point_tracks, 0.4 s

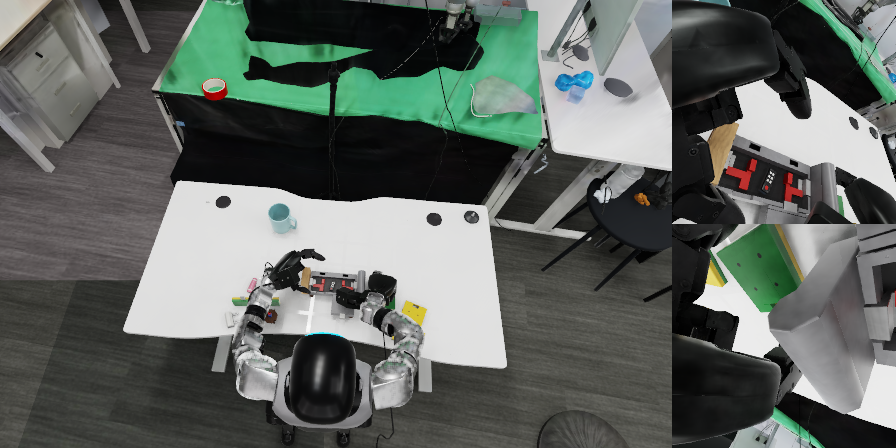R 133 234 1301, 7 53 85, 6 -85 52, 89, tips -15 31 131, -16 135 130, -48 45 63. L -60 155 1202, 81 45 38, -40 89 -22, 90, tips 0 -32 132, -3 -138 131, -40 -46 63. Camera 1255, 2 -51 -86
0: (376.9, 280.4, 1.200)
1: (376.2, 311.1, 1.273)
2: (376.4, 279.9, 1.330)
3: (-0.015, 0.031, 0.131)
4: (-0.016, 0.135, 0.130)
5: (-0.048, 0.045, 0.063)
10: (282.5, 258.3, 1.157)
11: (308.8, 291.7, 1.190)
12: (323.6, 258.4, 1.215)
13: (0.000, -0.032, 0.132)
14: (-0.003, -0.138, 0.131)
15: (-0.040, -0.046, 0.063)

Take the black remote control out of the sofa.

0: (376.8, 273.4, 1.153)
1: (379.0, 305.8, 1.227)
2: (375.4, 271.7, 1.286)
3: (-0.015, 0.032, 0.131)
4: (-0.016, 0.134, 0.130)
10: (273.9, 255.6, 1.153)
11: (301.8, 289.3, 1.183)
12: (316.0, 253.9, 1.212)
13: (0.000, -0.033, 0.132)
